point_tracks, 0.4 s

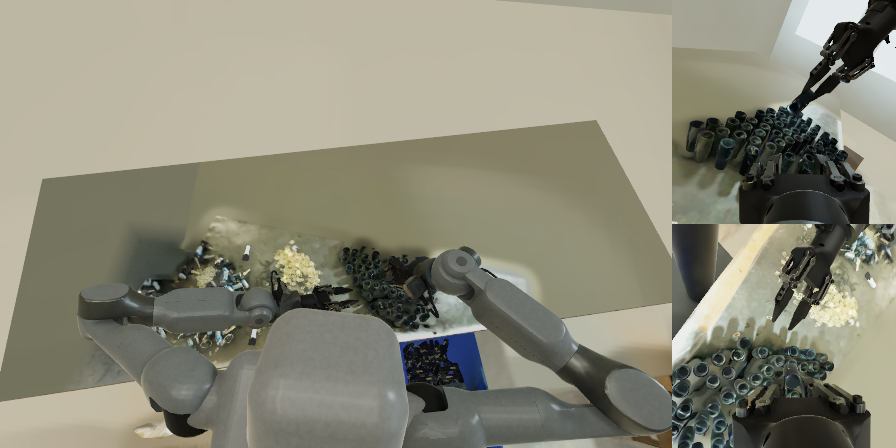R 135 150 1062, -38 17 91, -58 -81 -9, 21. L 49 214 1103, 91 -6 42, 37 57 -73, 46. Camera 1190, 2 -42 -91
0: (406.0, 274.4, 0.953)
1: (387.0, 282.1, 1.064)
2: (378.8, 270.6, 1.060)
10: (315.1, 301.7, 1.052)
11: (357.1, 303.9, 1.079)
12: (348.1, 288.2, 1.126)

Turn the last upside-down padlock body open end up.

0: (401.5, 271.3, 0.960)
1: (373.5, 270.7, 1.062)
2: (370.3, 265.1, 1.056)
10: (309.2, 294.9, 1.054)
11: (352.4, 293.5, 1.067)
12: (343.7, 281.3, 1.123)
